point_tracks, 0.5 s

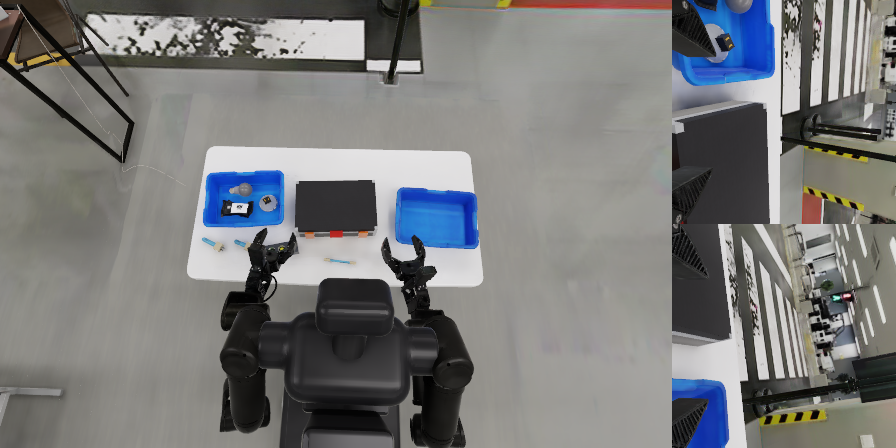R 218 36 1173, -17 -88 44, 97 -7 23, 98. L -194 23 1181, 21 -71 67, 98 15 -14, 93. Camera 1330, 0 -32 -95
0: (407.5, 266.5, 1.121)
1: (382.6, 235.5, 1.159)
2: (414.0, 232.9, 1.187)
10: (269.1, 257.2, 1.101)
11: (296.3, 233.1, 1.173)
12: (265.5, 228.1, 1.189)

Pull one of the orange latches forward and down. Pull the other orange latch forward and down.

0: (392.8, 264.3, 1.129)
1: (371.0, 236.8, 1.198)
2: (398.6, 235.7, 1.214)
10: (291.2, 257.2, 1.132)
11: (310.1, 236.9, 1.228)
12: (285.6, 235.4, 1.234)
